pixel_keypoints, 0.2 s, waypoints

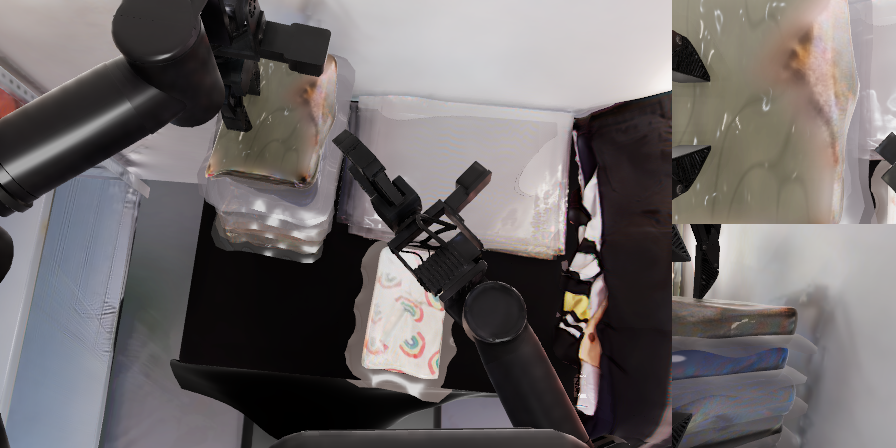R 6 -124 800, -62 -71 34, 20 27 94, 103. L -134 -175 781, 0 24 97, -18 96 -23, 50. Camera 1044, 0 -24 -97

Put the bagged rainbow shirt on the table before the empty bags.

R552461497493354498510404498 L396263500406357500417298499
